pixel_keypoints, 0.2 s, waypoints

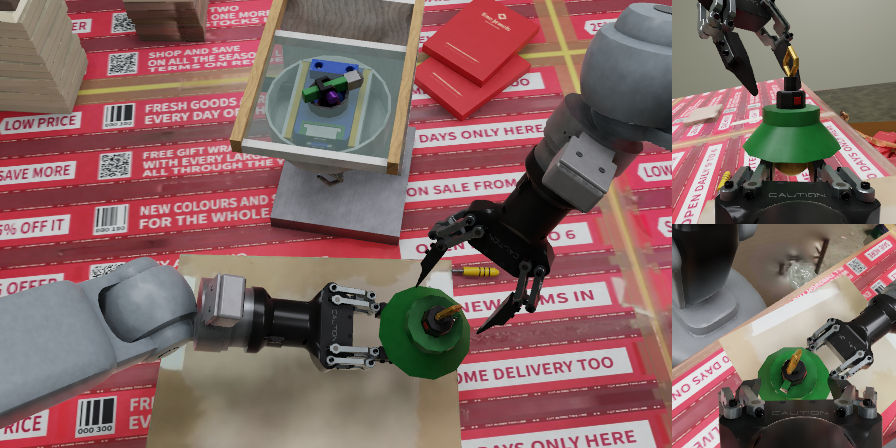R 115 82 740, -43 67 60, -79 -60 11, 75. L 91 123 808, 96 13 24, -3 93 -36, 36. Camera 840, 0 -51 -86

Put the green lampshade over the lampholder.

R685497495638643498594592492 L473649493579691496579638490
